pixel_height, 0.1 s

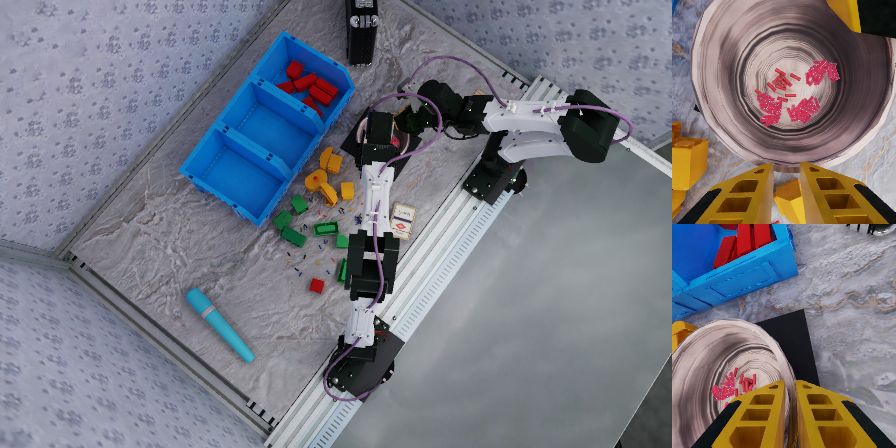R 169 1225 528, -65 72 26, 63 31 72, 6. L 109 1210 411, 8 94 32, 99 -3 -16, 18. Camera 1290, 1 98 20, 100 -1 0

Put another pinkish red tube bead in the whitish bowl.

R398118065500500500495 L371171080502558526499
